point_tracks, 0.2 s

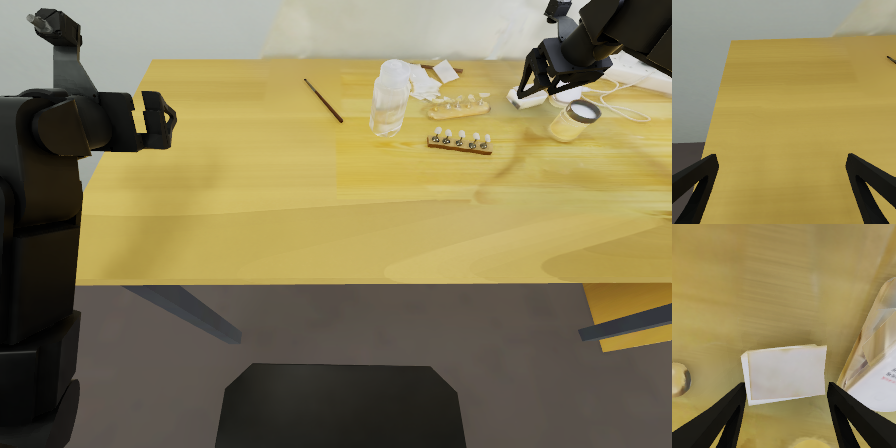R 381 -252 564, -6 25 97, 98 -15 10, 62. L -284 -153 423, 1 -41 91, 100 2 0, 99. Base. Camera 386, 1 -51 -86
0: (595.1, 35.9, 0.448)
1: (518.0, 92.7, 0.560)
2: (557.4, 88.1, 0.569)
10: (64.3, 125.4, 0.313)
11: (177.2, 116.9, 0.423)
12: (92.9, 114.8, 0.422)
base: (0.000, 0.000, 0.000)

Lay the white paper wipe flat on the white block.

0: (594.7, 35.9, 0.448)
1: (517.3, 92.8, 0.560)
2: (557.3, 88.0, 0.568)
10: (64.4, 125.5, 0.313)
11: (177.2, 116.9, 0.423)
12: (92.9, 114.7, 0.422)
